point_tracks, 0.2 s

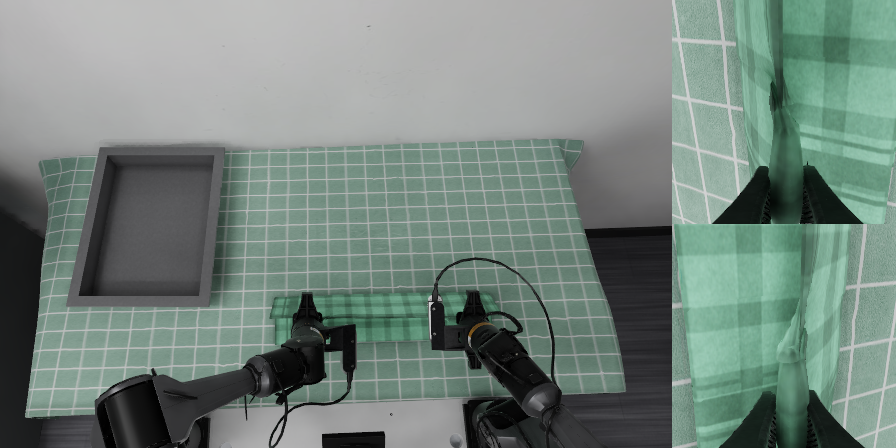R 254 191 966, 1 -5 100, -4 -100 -5, 12. L -54 194 963, -5 -7 100, 1 100 7, 11. Camera 1046, 0 -38 -93
0: (480.8, 336.9, 0.846)
1: (463.4, 327.6, 0.967)
2: (463.0, 312.0, 0.965)
10: (307.9, 340.1, 0.843)
11: (308.7, 329.1, 0.964)
12: (308.5, 313.6, 0.961)

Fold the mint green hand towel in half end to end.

0: (480.9, 345.7, 0.847)
1: (463.2, 328.2, 0.967)
2: (463.3, 318.5, 0.965)
10: (306.9, 348.3, 0.844)
11: (308.7, 329.8, 0.964)
12: (308.5, 320.2, 0.962)
